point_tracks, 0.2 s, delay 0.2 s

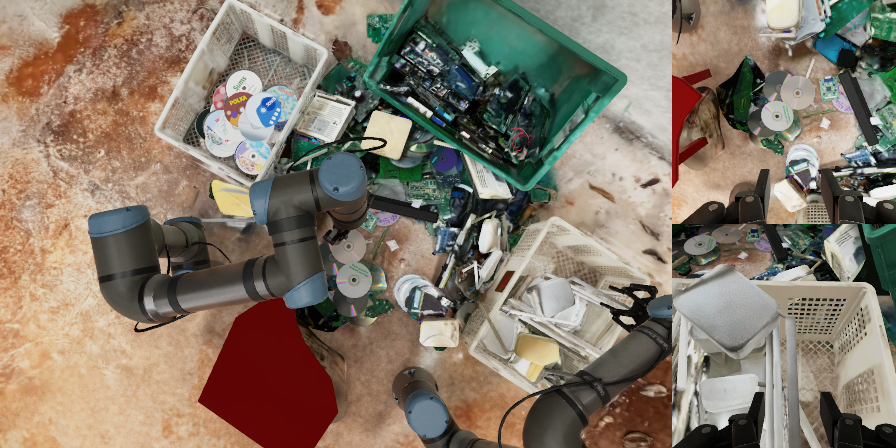R 759 203 1208, -55 -29 78, 50 -87 3, 49. L 32 6 982, 6 26 96, 64 -75 16, 44. Camera 1482, -1 -4 -100
0: (657.7, 316.4, 1.114)
1: (603.0, 307.6, 1.207)
2: (614.7, 286.1, 1.209)
10: (348.4, 211.8, 0.866)
11: (359.1, 216.2, 0.987)
12: (341.1, 237.5, 0.976)

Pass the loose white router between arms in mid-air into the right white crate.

0: (681.7, 324.0, 1.053)
1: (622.1, 314.2, 1.146)
2: (634.4, 291.5, 1.148)
10: (348.4, 211.8, 0.866)
11: (359.0, 216.3, 0.987)
12: (341.2, 237.4, 0.977)
